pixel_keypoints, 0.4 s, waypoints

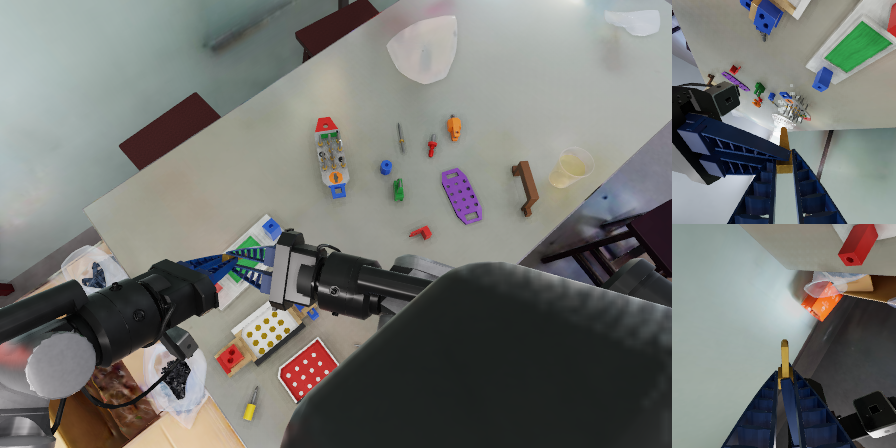R -161 56 689, -94 -19 28, -15 98 16, 14. L -171 56 690, 55 -30 78, -83 -21 51, 14. Camera 886, 0 -36 -93

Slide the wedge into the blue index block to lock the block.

R468578498399530496396575499 L326599499388550494397555504
